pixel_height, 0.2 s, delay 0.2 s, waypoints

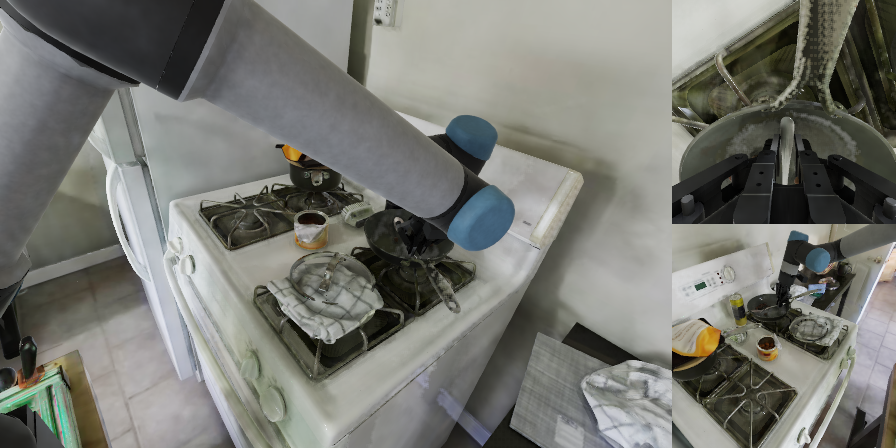R 206 413 570, -4 96 28, -99 0 -15, 12. Camera 492, 4 54 84, 100 -7 0

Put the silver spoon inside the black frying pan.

R416251073500501500488
